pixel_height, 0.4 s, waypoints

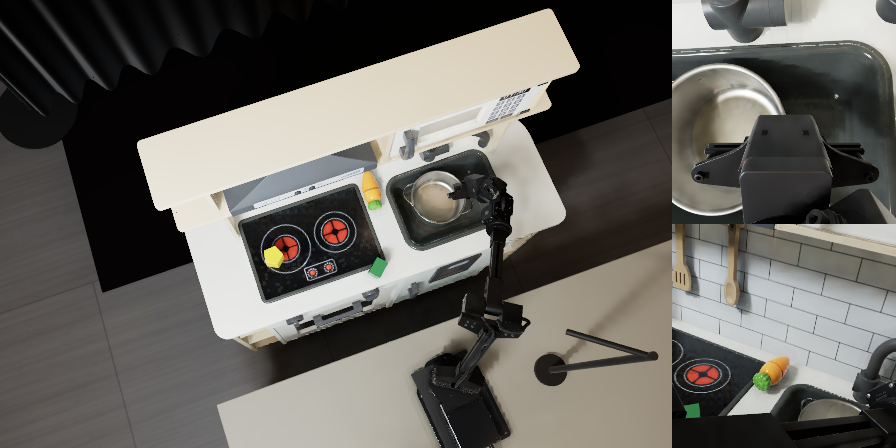R 273 1359 449, -31 84 44, 92 15 37, 9. Camera 1425, 0 97 26, 100 0 0

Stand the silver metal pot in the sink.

R459191049498500500517
